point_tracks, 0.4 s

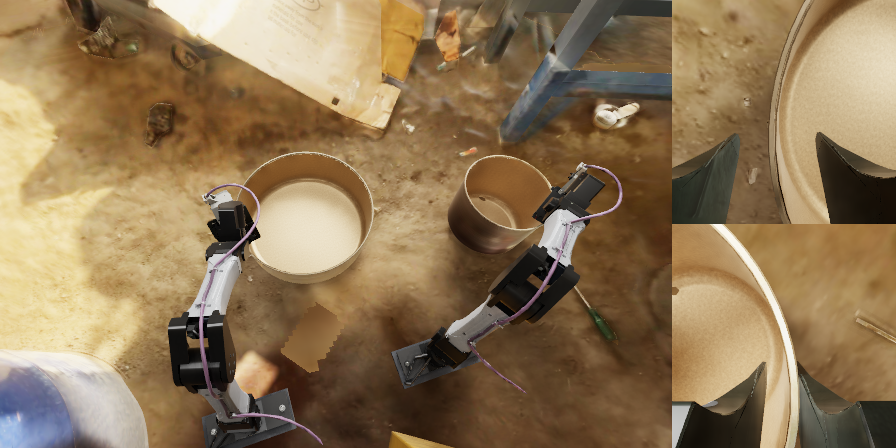R 597 -21 1017, 41 -13 90, 77 57 -27, 20. L -284 27 1038, -30 -29 91, 89 -43 15, 59. Camera 1114, 0 -41 -91
0: (549.5, 221.8, 0.909)
1: (537.6, 212.7, 1.022)
2: (550.6, 220.6, 1.011)
10: (241.3, 247.5, 0.929)
11: (251.5, 227.5, 1.044)
12: (226.5, 239.2, 1.032)

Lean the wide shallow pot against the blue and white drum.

0: (556.2, 217.7, 0.871)
1: (537.4, 205.3, 0.988)
2: (560.5, 219.2, 0.971)
10: (243.9, 250.0, 0.980)
11: (250.7, 232.9, 1.095)
12: (232.6, 241.2, 1.085)
